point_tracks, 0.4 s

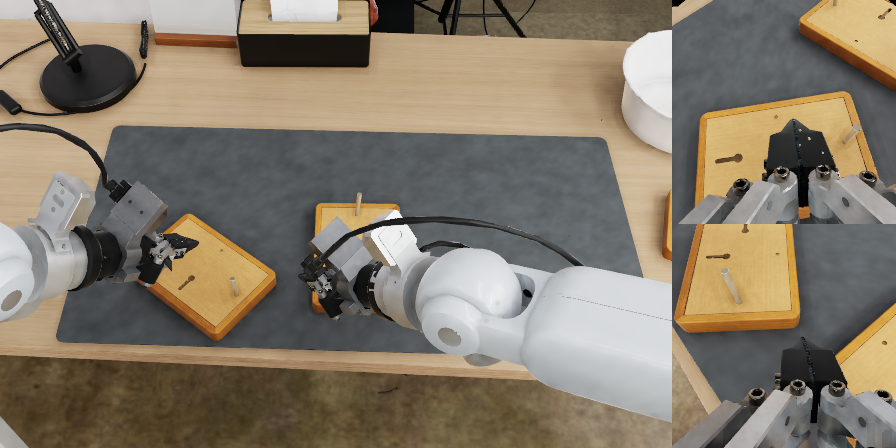R -41 67 921, -57 0 82, 66 -59 46, 0. L -178 25 907, 50 -5 87, 73 56 -39, 1. Camera 841, 0 -61 -79
0: (360.5, 284.3, 0.822)
1: (298.1, 282.4, 0.916)
2: (308.9, 272.5, 0.925)
10: (120.3, 252.1, 0.804)
11: (198.7, 249.0, 0.903)
12: (187.6, 239.2, 0.912)

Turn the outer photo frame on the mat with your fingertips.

0: (347.9, 286.4, 0.827)
1: (287.2, 284.0, 0.921)
2: (298.1, 274.1, 0.930)
10: (80.9, 238.1, 0.839)
11: (163.4, 239.9, 0.935)
12: (154.4, 230.6, 0.944)
